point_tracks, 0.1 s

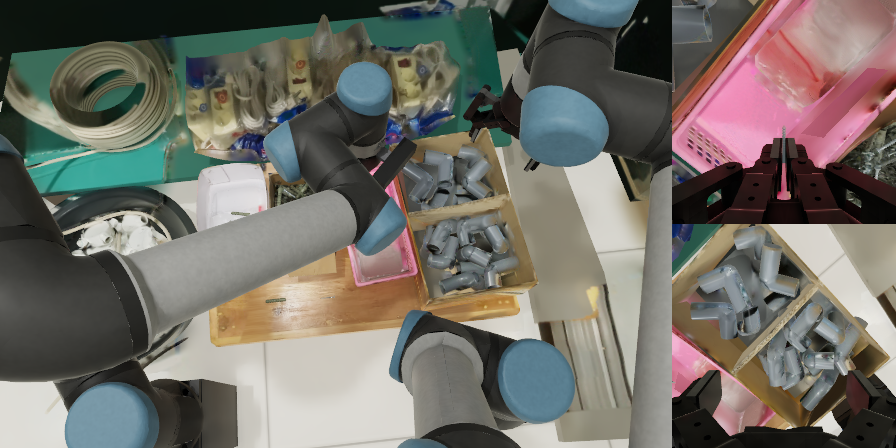R 257 -114 716, 1 38 93, 82 52 -23, 85. L 45 -82 898, 2 36 93, -61 74 -28, 3. Camera 933, -1 -37 -93
0: (531.4, 101.8, 0.605)
1: (472.1, 133.9, 0.728)
2: (533.2, 167.0, 0.704)
10: (361.3, 150.1, 0.786)
11: (355.6, 186.1, 0.895)
12: (362.8, 177.6, 0.901)

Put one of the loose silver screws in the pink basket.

0: (531.3, 101.8, 0.605)
1: (472.1, 133.9, 0.728)
2: (533.2, 167.0, 0.704)
10: (361.3, 151.4, 0.789)
11: (355.9, 186.6, 0.898)
12: (362.1, 179.3, 0.903)
